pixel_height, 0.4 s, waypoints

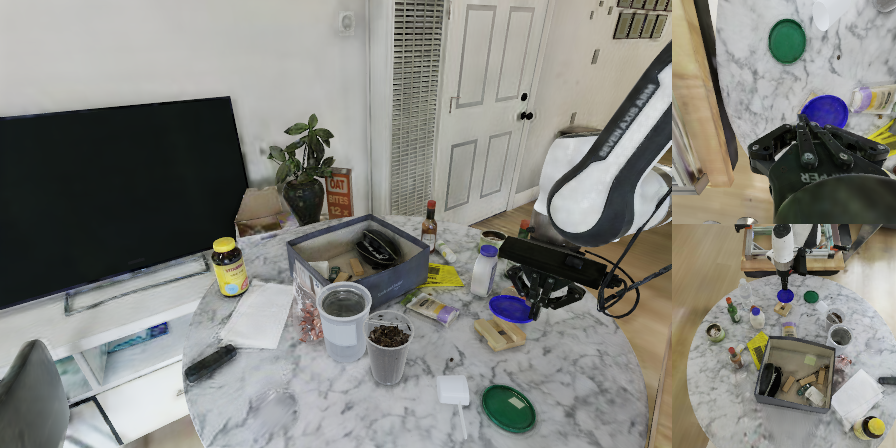R 372 464 495, -2 100 -5, -69 2 73, 4. Camera 577, -2 45 89, 100 5 0

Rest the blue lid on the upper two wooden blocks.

R527316087505499498496
